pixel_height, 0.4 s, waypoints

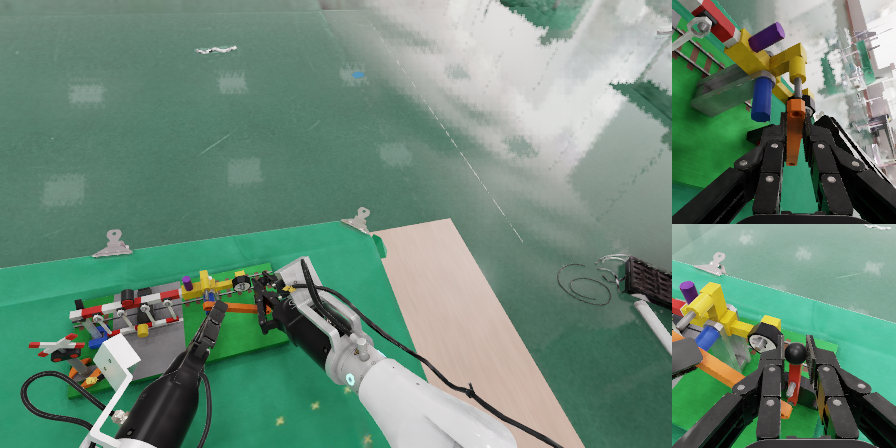R -71 612 360, -58 42 70, 77 1 63, 18. L -135 610 300, 16 30 94, 50 -84 19, 13. Camera 742, 7 77 63, 100 -9 0

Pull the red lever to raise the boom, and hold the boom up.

R262281130500500500494 L218309134500500500487
